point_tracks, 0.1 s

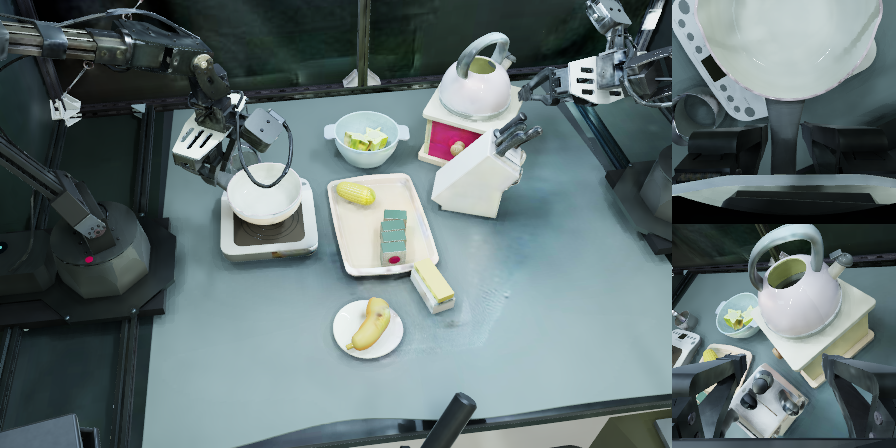R 315 -200 990, -59 -3 80, 80 -8 59, 62. L -187 -80 1007, 1 67 74, -37 69 -62, 26. Camera 786, 0 -68 -73
0: (610.8, 84.3, 0.894)
1: (521.6, 94.5, 0.966)
2: (554.0, 96.4, 1.015)
10: (205.5, 112.5, 0.918)
11: (210.5, 182.9, 0.993)
12: (224.7, 164.3, 1.021)

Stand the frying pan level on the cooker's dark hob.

0: (610.8, 84.3, 0.894)
1: (521.5, 94.5, 0.966)
2: (553.9, 96.3, 1.014)
10: (207.2, 114.0, 0.922)
11: (215.0, 179.1, 1.003)
12: (221.1, 171.2, 1.016)
